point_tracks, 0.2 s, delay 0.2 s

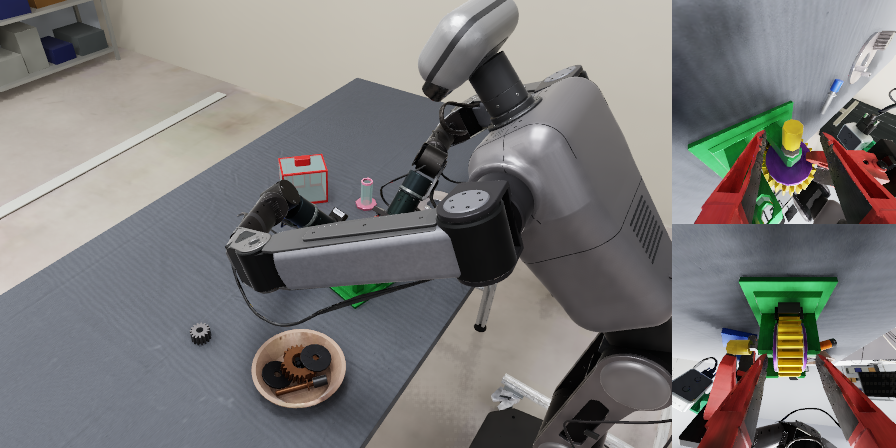R 96 53 1234, -48 86 14, 66 47 -59, 54. L 32 51 1271, 65 44 62, 57 -82 -1, 56. Camera 906, 0 -78 -63
0: (403.4, 201.7, 1.217)
1: (366.4, 239.2, 1.256)
2: (388.9, 254.9, 1.213)
10: (315.5, 222.9, 1.197)
11: (358.5, 232.2, 1.271)
12: (340.5, 258.4, 1.271)

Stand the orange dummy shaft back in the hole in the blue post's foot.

0: (407.9, 191.6, 1.213)
1: (370.3, 229.4, 1.252)
2: (393.5, 245.1, 1.208)
10: (309.5, 215.4, 1.184)
11: (353.5, 225.2, 1.257)
12: (334.7, 252.3, 1.258)
